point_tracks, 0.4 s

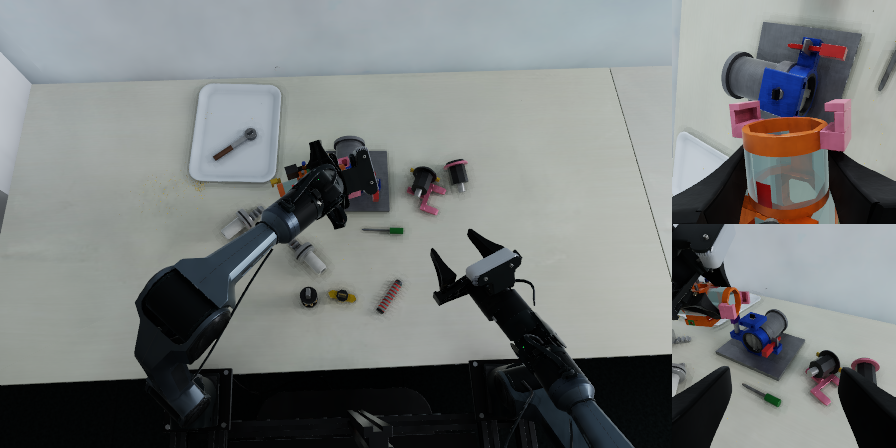R 209 39 827, -44 -72 53, 89 -42 16, 73. L -3 -84 921, 15 -18 97, 28 95 13, 56. Camera 993, 1 -34 -94
0: (496.4, 301.2, 0.763)
1: (431.6, 257.5, 0.819)
2: (476.2, 234.8, 0.834)
10: (323.5, 187.6, 0.805)
11: (339.8, 199.9, 0.926)
12: (329.1, 162.7, 0.916)

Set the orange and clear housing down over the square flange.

0: (496.5, 301.1, 0.763)
1: (431.6, 257.6, 0.819)
2: (476.2, 234.8, 0.835)
10: (352.2, 170.8, 0.801)
11: (371.0, 168.6, 0.914)
12: (370.4, 150.5, 0.904)
